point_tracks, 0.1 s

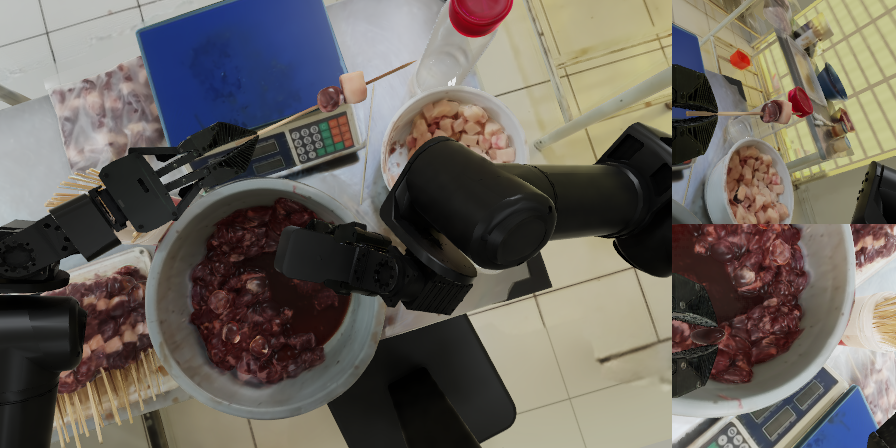R -48 31 572, -53 -10 84, 24 -97 3, 18. L -108 -106 459, 77 -51 38, 39 85 35, 3. Camera 735, -2 -7 -100
0: (348.3, 257.9, 0.471)
1: (302.0, 256.0, 0.571)
2: (307.9, 232.1, 0.572)
10: (156.6, 184.0, 0.413)
11: (253.2, 146.8, 0.463)
12: (244.5, 129.8, 0.455)

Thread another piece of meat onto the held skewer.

0: (385.0, 225.6, 0.451)
1: (328.2, 225.9, 0.549)
2: (332.1, 203.4, 0.548)
10: (156.4, 184.0, 0.413)
11: (252.5, 145.8, 0.462)
12: (244.8, 130.8, 0.455)
